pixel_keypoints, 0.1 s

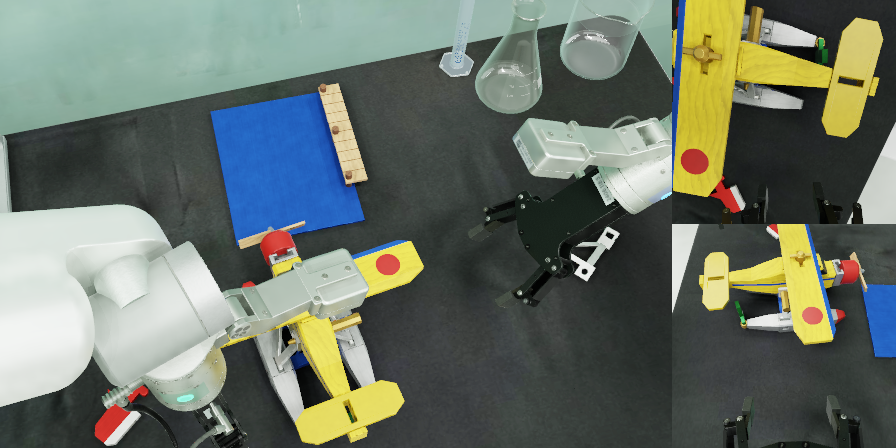R 157 38 810, -69 52 50, -27 -83 49, 69. L -104 172 732, 3 46 89, 57 72 -40, 44. Camera 821, 0 -53 -85

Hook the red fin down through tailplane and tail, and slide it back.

R764460500678622498643500501 L315740521371839520328753519
